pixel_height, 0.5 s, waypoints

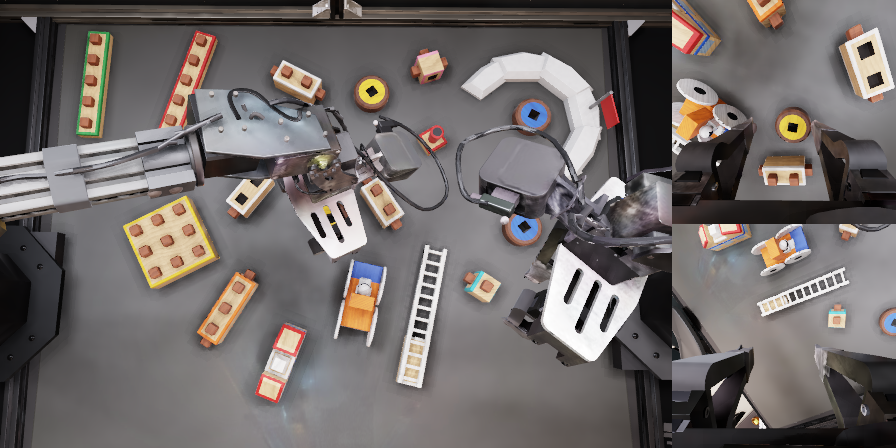R 171 456 -2, -28 94 -20, 56 32 76, 50. L -25 628 94, -1 99 -15, -43 14 89, 55. Camera 712, 0 99 14, 100 0 0

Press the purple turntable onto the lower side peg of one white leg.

R524299255500501499501 L323175084493425507501
